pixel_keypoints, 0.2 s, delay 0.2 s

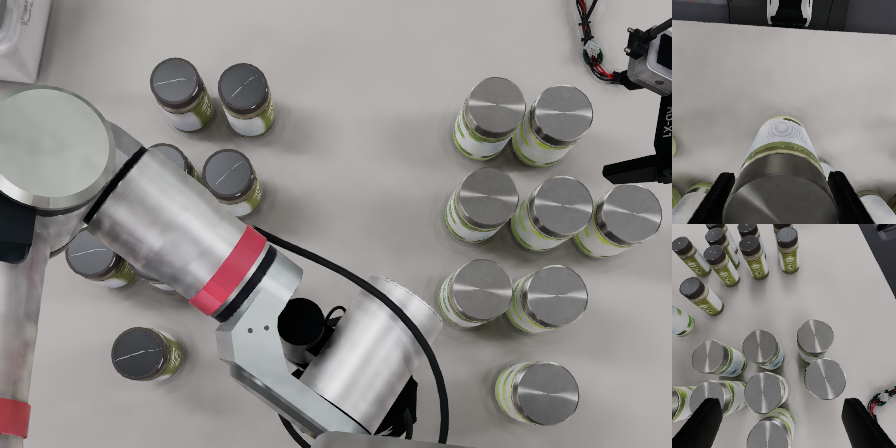R 269 -90 751, -64 8 77, 26 -92 31, 87. L 15 180 819, -1 32 95, -100 -5 0, 66. Camera 967, 0 -19 -98

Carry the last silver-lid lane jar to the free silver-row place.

R893317500783435499800275501 L544740501504771500575757502
